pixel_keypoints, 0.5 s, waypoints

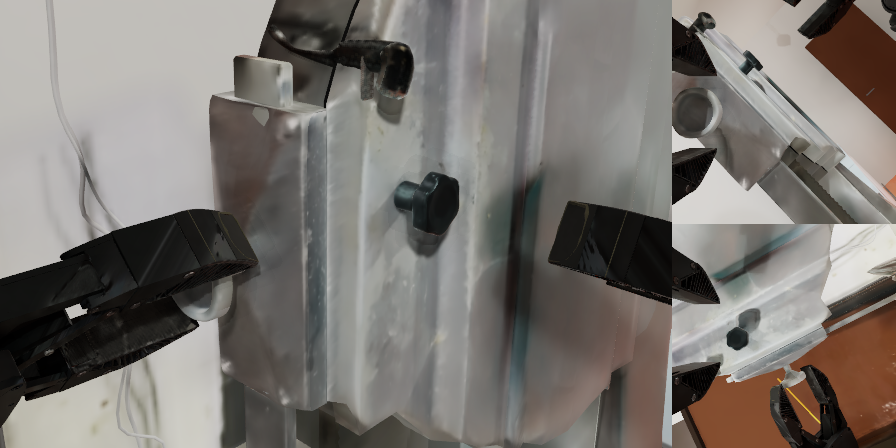R 110 10 372, -71 -24 66, -63 -20 -75, 56. L -62 26 424, 72 -24 65, -49 49 72, 67. Camera 695, 0 -94 -35

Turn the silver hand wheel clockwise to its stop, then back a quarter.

R934679500797560504719509495 L127737500352701487380484513
